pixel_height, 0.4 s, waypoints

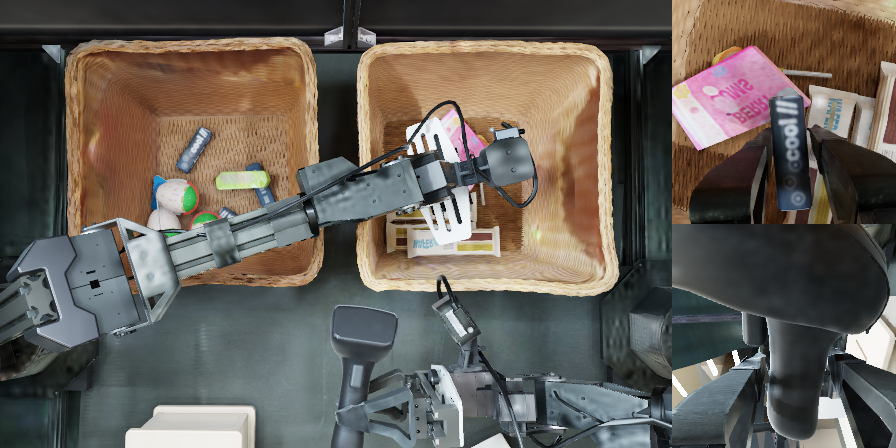R 11 560 -168, -100 2 -1, 2 100 -1, 38. L 166 726 94, 48 87 14, 26 1 -97, 22. Camera 801, 0 100 5, 100 0 0

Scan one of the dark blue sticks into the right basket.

R345409240500500500462 L453185064499500501518
